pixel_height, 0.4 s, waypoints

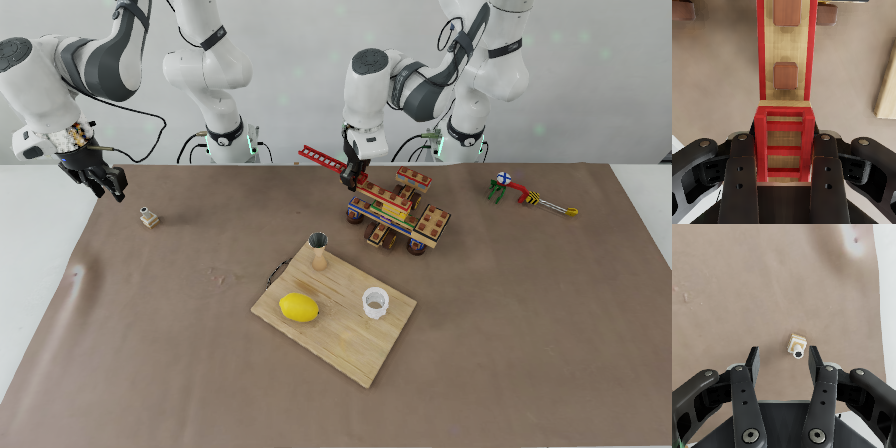R -508 679 576, 0 100 0, -97 0 26, 49. L 54 749 679, -4 100 1, -50 -1 -87, 32. Camera 897, 0 81 59, 100 -1 0

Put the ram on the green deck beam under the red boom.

R110194219500500500501 L354177170509496515468
